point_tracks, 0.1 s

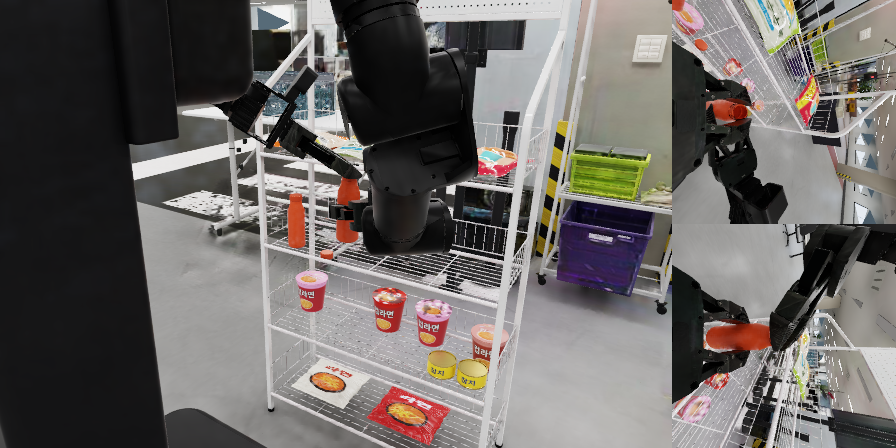R 23 -36 1053, -31 -12 94, 95 -10 30, 43. L 39 -106 1016, 82 46 34, 19 33 -92, 25. Camera 278, 0 -94 -34
0: (367.4, 212.6, 0.940)
1: (333.0, 208.5, 1.044)
2: (360.4, 205.8, 1.062)
10: (306.5, 143.0, 0.975)
11: (357.5, 175.5, 0.995)
12: (352.5, 170.5, 1.037)

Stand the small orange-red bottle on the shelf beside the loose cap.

0: (367.5, 212.7, 0.940)
1: (342.5, 207.7, 1.050)
2: (351.2, 206.9, 1.056)
10: (306.4, 143.3, 0.975)
11: (356.1, 174.3, 1.007)
12: (353.9, 172.0, 1.025)
